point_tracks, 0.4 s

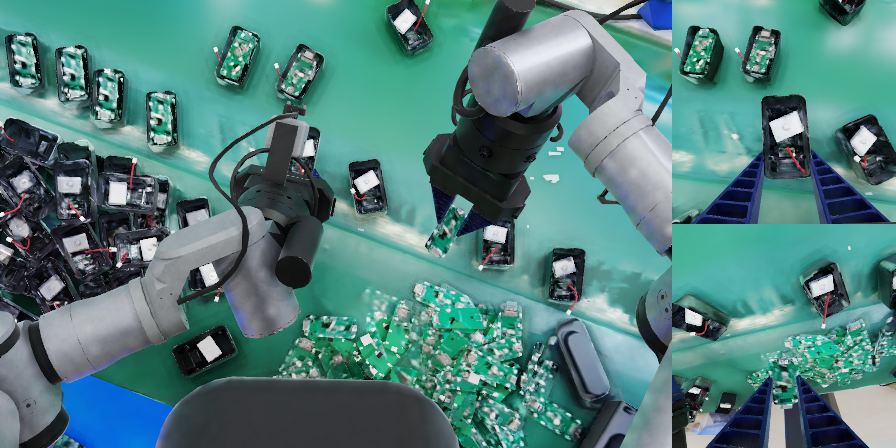R 139 -1 1039, -15 47 87, 83 54 -15, 25. L -51 -70 1125, 14 -45 88, 98 21 -5, 42. Camera 1142, 0 -21 -98
0: (482.5, 169.8, 0.935)
1: (436.5, 212.7, 1.042)
2: (468.4, 232.9, 1.036)
10: (278.3, 210.9, 1.019)
11: (320.3, 175.1, 1.124)
12: (273.4, 165.0, 1.126)

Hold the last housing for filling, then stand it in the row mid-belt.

0: (481.9, 169.3, 0.935)
1: (444.9, 217.8, 1.040)
2: (459.1, 226.8, 1.037)
10: (300.3, 231.0, 0.999)
11: (333.2, 192.0, 1.103)
12: (318.4, 186.6, 1.105)
